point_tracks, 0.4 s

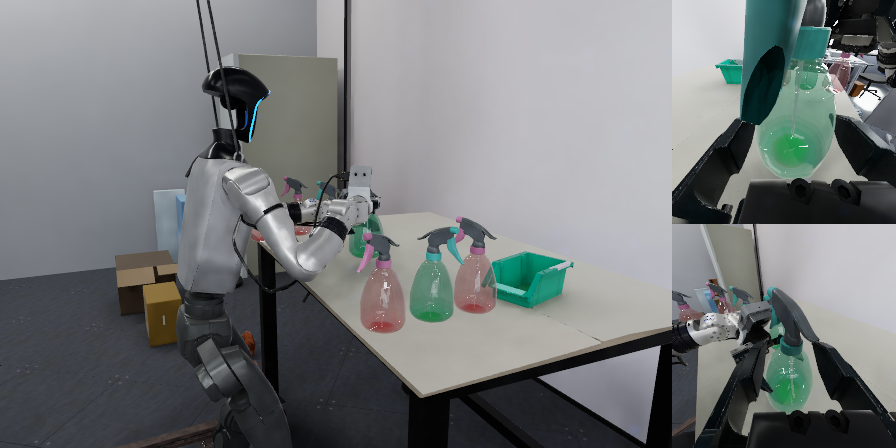R 70 -54 1258, 19 -13 97, 98 5 -19, 51. L 73 16 1303, 56 32 -76, -82 8 -57, 78. Camera 409, 0 -98 -22
0: (356.9, 206.9, 1.141)
1: (350.3, 201.7, 1.265)
2: (378.6, 203.0, 1.251)
10: (338.0, 215.7, 1.395)
11: (349.0, 231.7, 1.276)
12: (379.0, 228.6, 1.331)

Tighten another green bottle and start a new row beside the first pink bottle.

0: (359.7, 207.2, 1.164)
1: (361.0, 204.0, 1.285)
2: (373.3, 204.6, 1.278)
10: (338.6, 212.5, 1.393)
11: (356.3, 226.5, 1.284)
12: (374.0, 224.1, 1.316)
